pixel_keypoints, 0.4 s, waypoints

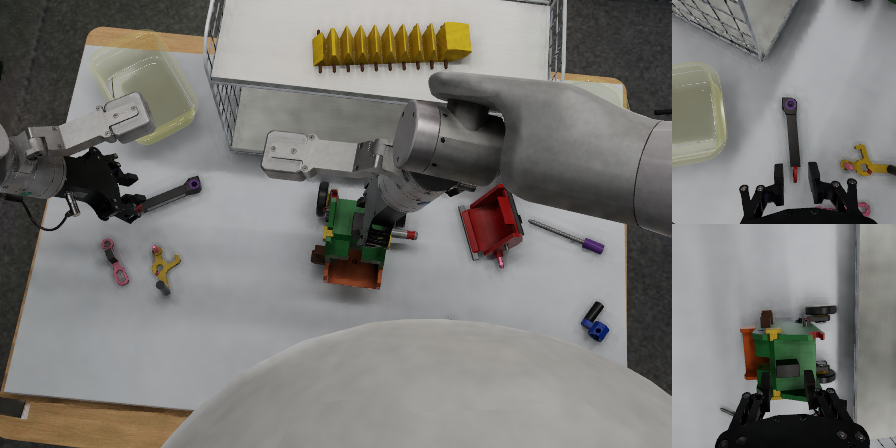R 34 -7 917, -25 24 94, 13 -95 27, 31. L -260 -43 1013, 43 9 90, 41 86 -29, 23. Camera 1021, 0 -32 -95

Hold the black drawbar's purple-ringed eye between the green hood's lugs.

R563447500527520501532462500 L261441557330478552319441550
